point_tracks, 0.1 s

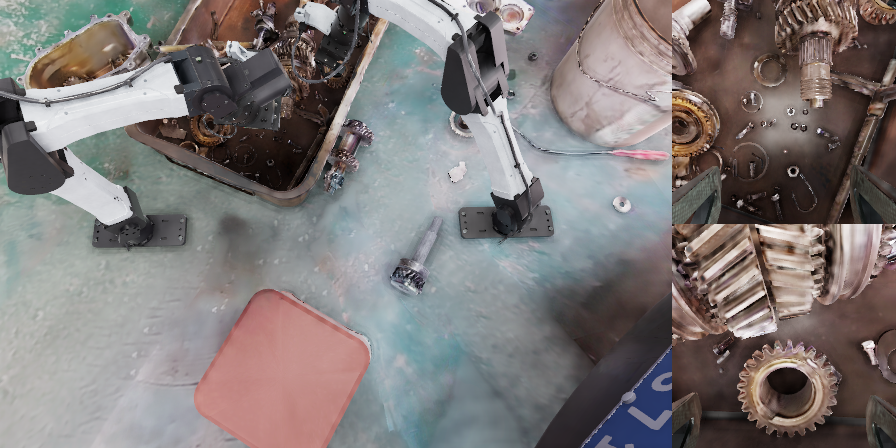R -8 -377 939, -27 16 95, 36 -90 26, 90. L -157 -221 811, 4 -20 98, 99 10 -2, 73. Camera 894, -1 -27 -96
0: (348.5, 23.5, 0.825)
1: (323.6, 76.3, 0.925)
2: (341.3, 37.4, 0.953)
10: (238.2, 105.7, 0.694)
11: (278.8, 112.7, 0.810)
12: (231.2, 108.0, 0.812)

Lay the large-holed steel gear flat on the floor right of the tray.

0: (347.5, 31.0, 0.847)
1: (325.7, 82.7, 0.949)
2: (344.1, 44.9, 0.977)
10: (238.2, 105.8, 0.694)
11: (279.0, 112.7, 0.810)
12: (231.1, 108.0, 0.812)
